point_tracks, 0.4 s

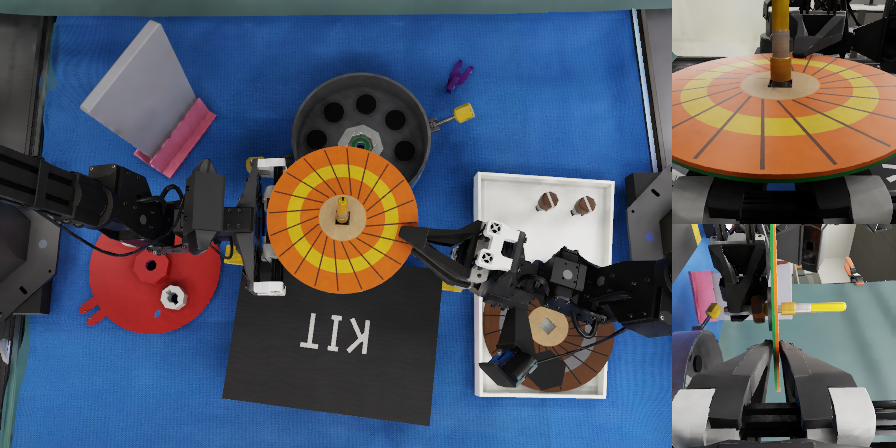R 77 14 629, -96 -29 4, 3 -22 -97, 4. L 3 3 669, 100 -1 -3, 0 97 -23, 7. Camera 792, -2 -21 -98
0: (519.3, 270.9, 0.625)
1: (407.2, 239.9, 0.641)
2: (410.6, 235.3, 0.617)
10: (232.2, 227.4, 0.673)
11: (338.9, 238.3, 0.666)
12: (338.8, 214.8, 0.673)

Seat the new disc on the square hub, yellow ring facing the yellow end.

0: (518.7, 271.1, 0.627)
1: (407.3, 239.8, 0.641)
2: (410.1, 236.1, 0.621)
10: (232.3, 227.4, 0.673)
11: (338.9, 235.1, 0.668)
12: (338.8, 217.7, 0.672)
